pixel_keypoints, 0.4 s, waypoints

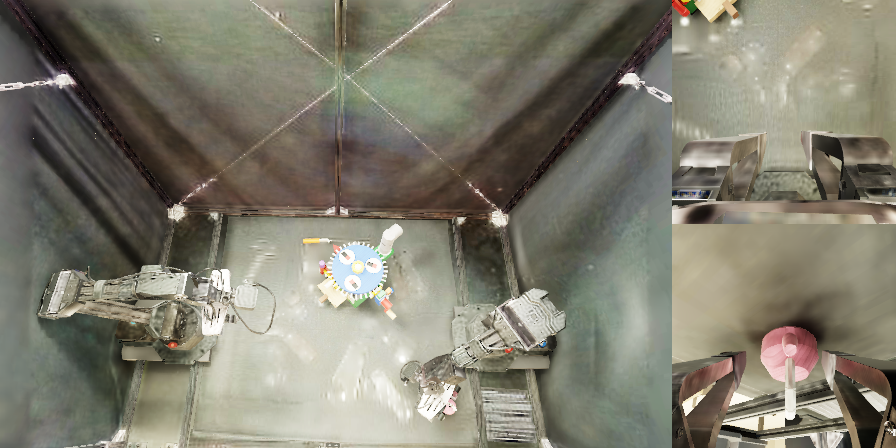R 325 533 1110, 38 68 63, 64 -68 35, 57. L -257 224 975, 28 44 85, -2 89 -45, 27. Camera 1250, 1 -44 -90

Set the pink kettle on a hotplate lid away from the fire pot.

R602747502603790502618753504 L374613500399642502402620498
